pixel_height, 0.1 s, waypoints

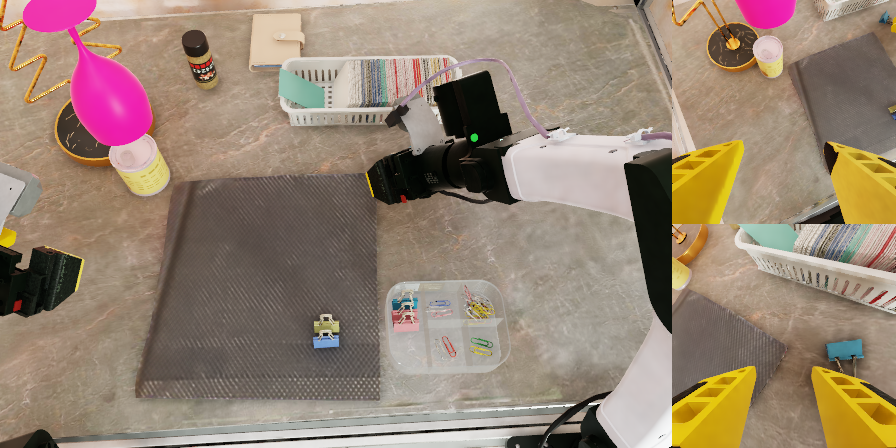R 74 662 414, -53 76 39, 80 28 53, 54. L -328 537 239, 22 82 53, 93 -1 -37, 80. Camera 703, -1 89 45, 100 1 0

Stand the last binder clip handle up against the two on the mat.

R411131074545495502499 L037253165500501500501
